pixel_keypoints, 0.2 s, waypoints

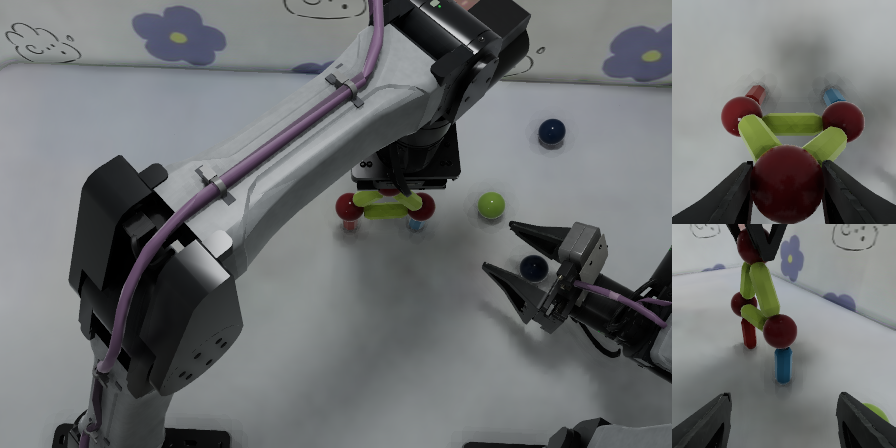R 196 30 655, -81 -50 31, 58 -77 26, 55. L 59 -49 620, -6 28 96, 100 -2 7, 34. Camera 721, -2 -33 -94

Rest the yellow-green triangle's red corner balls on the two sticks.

R769624500652581499686500501 L574358501565429499546429503
